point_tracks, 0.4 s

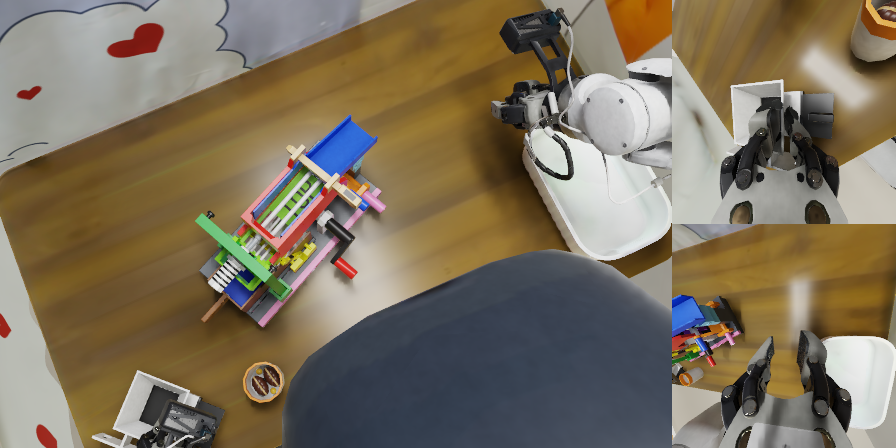R 244 -170 908, -36 -21 91, 91 -30 29, 33. L -240 290 950, -8 -52 85, 86 39 32, 3. Camera 1030, 0 -21 -98
0: (563.9, 109.1, 0.799)
1: (490.7, 109.7, 0.900)
2: (521.5, 100.4, 0.916)
10: (164.3, 487.6, 0.848)
11: (183.2, 419.9, 0.954)
12: (168.8, 415.5, 0.946)

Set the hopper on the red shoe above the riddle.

0: (563.9, 109.0, 0.799)
1: (490.7, 109.6, 0.900)
2: (521.5, 100.3, 0.916)
10: (149.7, 481.3, 0.817)
11: (171.3, 411.6, 0.922)
12: (158.3, 407.3, 0.915)
